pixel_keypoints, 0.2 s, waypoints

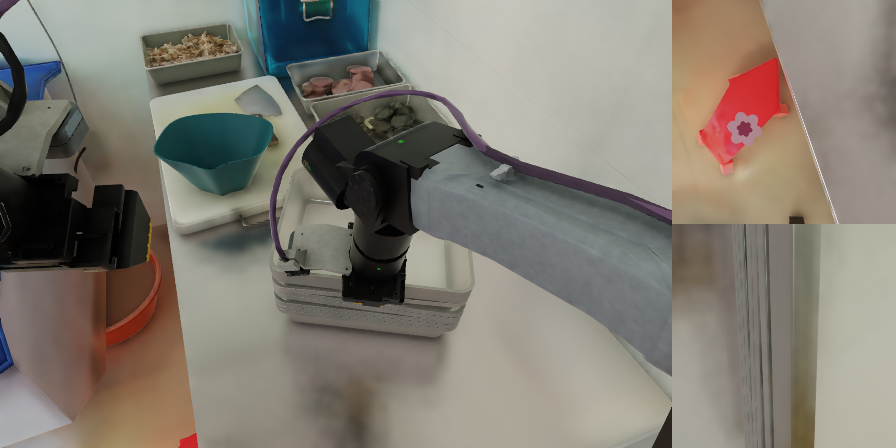R 39 75 567, -4 47 88, 12 -87 47, 8. L -222 19 382, 2 29 96, 100 -3 -1, 93. Camera 595, 0 -70 -71

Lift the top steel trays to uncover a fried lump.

R542506481529583490530560483
